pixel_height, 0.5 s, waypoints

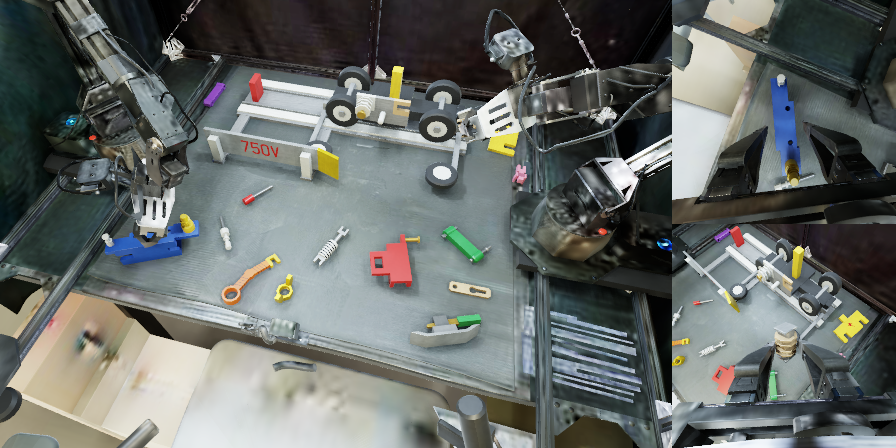R 234 493 576, -38 71 60, 86 3 51, 33. L -355 633 454, -48 87 -10, -21 -1 98, 53. Camera 708, -1 81 59, 100 1 0

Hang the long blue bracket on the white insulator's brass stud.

R471125211502500497486 L142237051499500502501
